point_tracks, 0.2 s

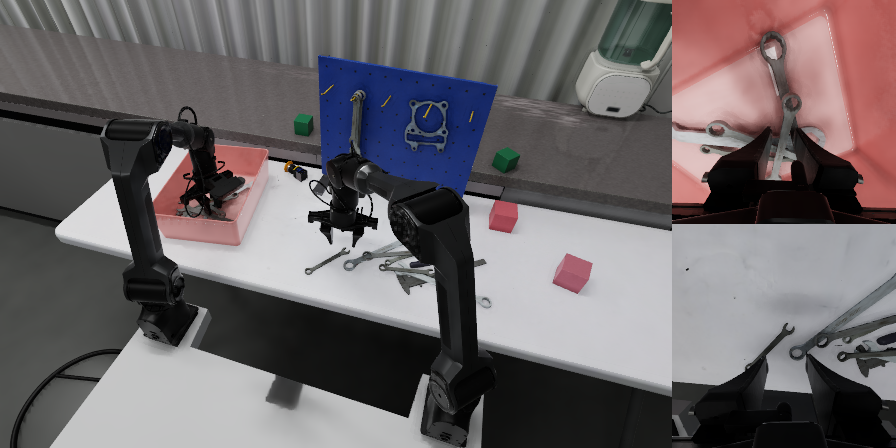R 16 37 925, 1 66 75, 99 10 -10, 48. L -342 -47 1064, -4 73 68, -61 53 -60, 29. Camera 765, 0 -70 -72
0: (343.0, 204.8, 0.835)
1: (329.0, 238.0, 0.929)
2: (356.7, 241.0, 0.922)
10: (204.5, 171.6, 0.982)
11: (205.7, 211.6, 1.049)
12: (219.8, 202.8, 1.079)

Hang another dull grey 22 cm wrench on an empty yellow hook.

0: (356.5, 200.2, 0.826)
1: (340.1, 240.5, 0.907)
2: (369.7, 231.9, 0.924)
10: (204.7, 172.4, 0.983)
11: (206.4, 212.5, 1.050)
12: (219.9, 204.0, 1.078)
